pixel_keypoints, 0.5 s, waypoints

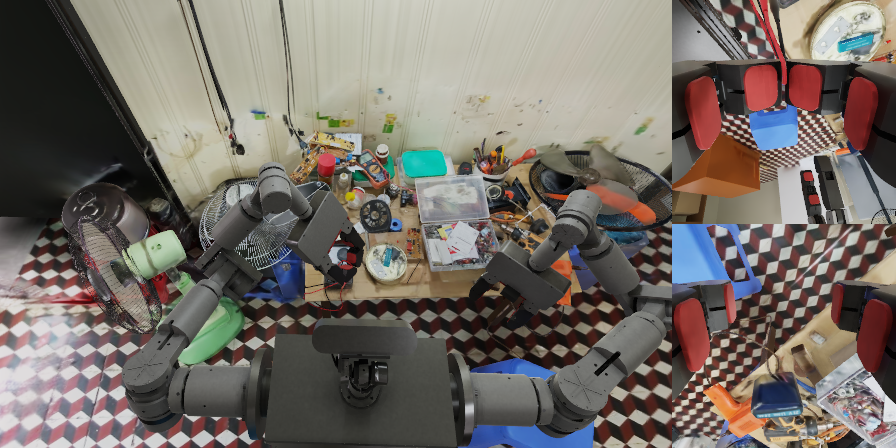R 474 248 1223, -2 52 86, -74 -58 34, 106. L 56 138 1244, 45 55 70, 50 -81 31, 2. Camera 1333, -1 -52 -85

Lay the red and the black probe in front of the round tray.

R673602500 L516537509537561504537567505
